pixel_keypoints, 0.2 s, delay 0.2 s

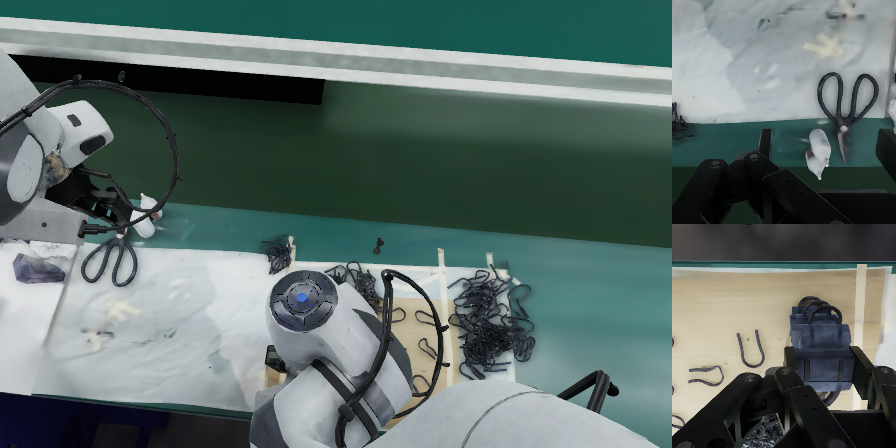R -31 232 830, 1 46 89, -99 -9 6, 41. L -359 2 796, 0 47 88, -99 -9 5, 76. Camera 966, 0 -47 -89

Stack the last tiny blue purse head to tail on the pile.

R474696523484726521471723518 L225438500232498500292507500
